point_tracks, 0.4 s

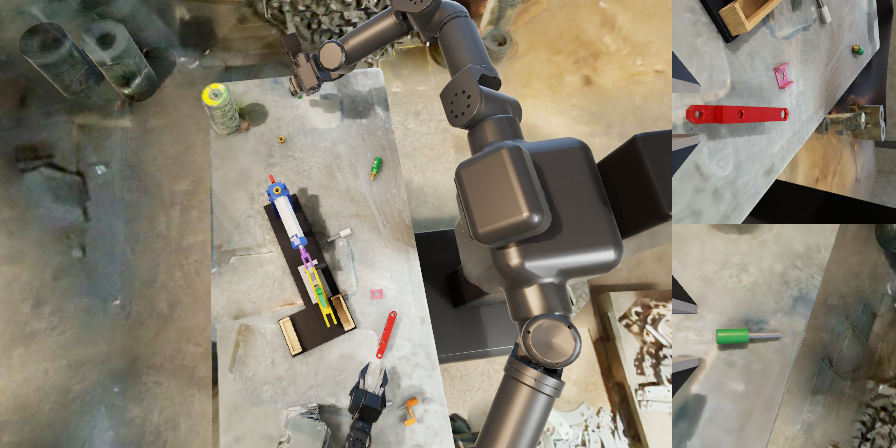R -112 -434 1335, -18 -6 98, 89 -43 14, 32. L 105 392 1094, 31 -62 72, 94 34 -11, 31. Camera 1220, 0 -31 -95
0: (305.5, 80.1, 1.217)
1: (294.3, 93.6, 1.331)
2: (308.8, 87.5, 1.338)
10: (363.7, 413.9, 1.008)
11: (384.3, 374.6, 1.092)
12: (366.3, 367.5, 1.097)

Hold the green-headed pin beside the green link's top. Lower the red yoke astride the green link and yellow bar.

0: (304.1, 79.7, 1.232)
1: (293.1, 93.0, 1.347)
2: (307.5, 87.1, 1.354)
10: (364.1, 414.4, 1.008)
11: (384.9, 375.1, 1.092)
12: (366.6, 367.9, 1.097)
